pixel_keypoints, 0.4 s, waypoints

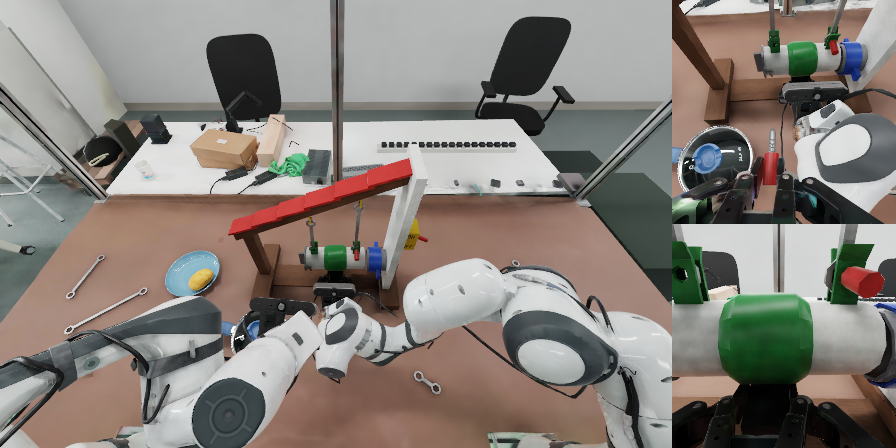R -1 175 929, 3 -56 83, 100 2 -2, 41. L -92 252 612, 5 15 99, 100 6 -6, 16. Camera 930, 0 -63 -78

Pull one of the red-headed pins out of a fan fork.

R499613502496573501502573502 L442788575458750561451749559
